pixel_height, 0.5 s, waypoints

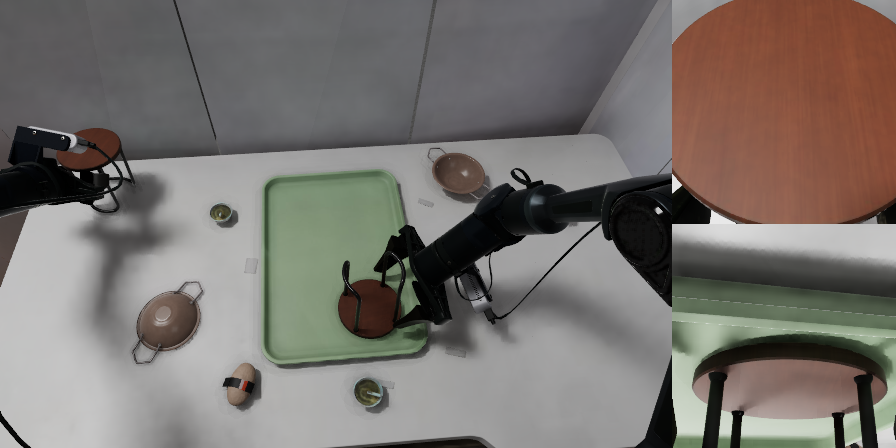R 90 664 315, -62 77 -16, 24 0 -97, 95. L -434 599 508, 16 64 75, 97 2 -22, 70. Camera 699, 0 83 56, 100 0 0

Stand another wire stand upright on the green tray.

R411268100510501502501 L077155158498497491472
